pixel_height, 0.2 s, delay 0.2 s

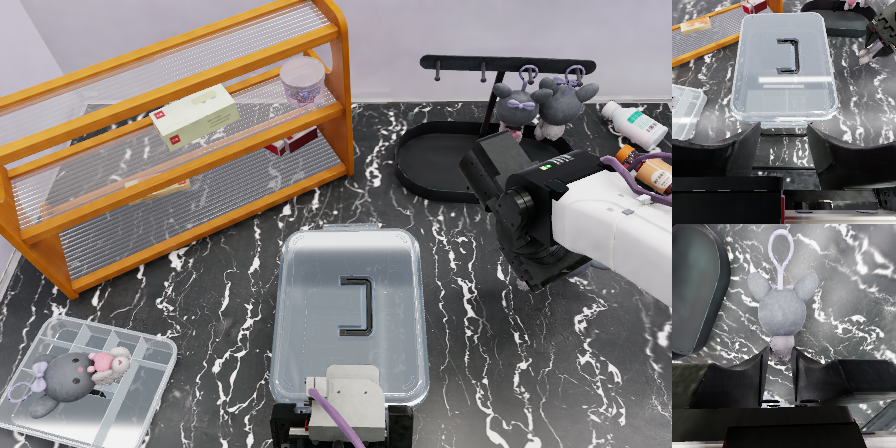R 230 621 343, 49 81 32, 41 11 -91, 31. L -19 560 137, 4 42 90, 100 -1 -3, 69. Camera 705, -5 83 56, 100 6 0

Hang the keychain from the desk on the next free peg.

R527222121530465480469 L348420136499501502460
